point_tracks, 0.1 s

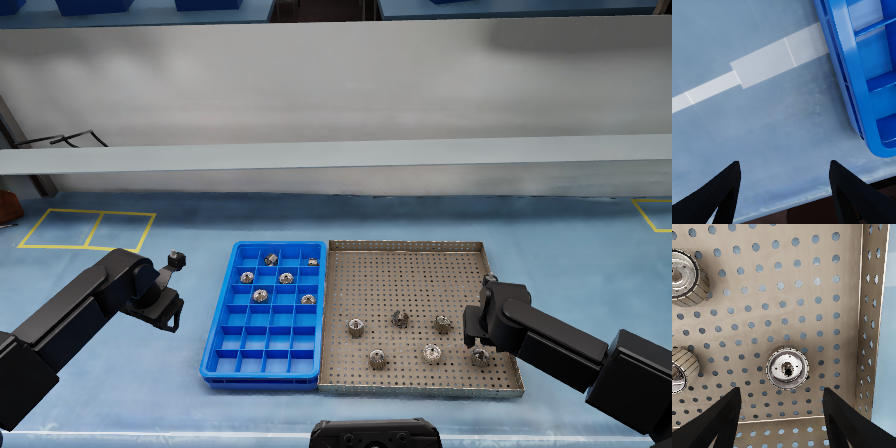R 298 244 862, 3 67 74, 99 10 -13, 54. L -347 195 849, 5 69 72, 91 26 -32, 58. Camera 843, -3 -73 -68
0: (498.3, 314.1, 0.774)
1: (465.0, 342.2, 0.867)
2: (502.6, 347.1, 0.858)
10: (138.6, 286.5, 0.763)
11: (177.4, 328.7, 0.837)
12: (146.6, 315.4, 0.862)

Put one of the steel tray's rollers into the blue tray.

0: (497.2, 316.2, 0.779)
1: (464.6, 344.1, 0.872)
2: (502.2, 349.2, 0.862)
10: (138.5, 286.5, 0.763)
11: (177.7, 328.7, 0.837)
12: (146.3, 315.2, 0.862)
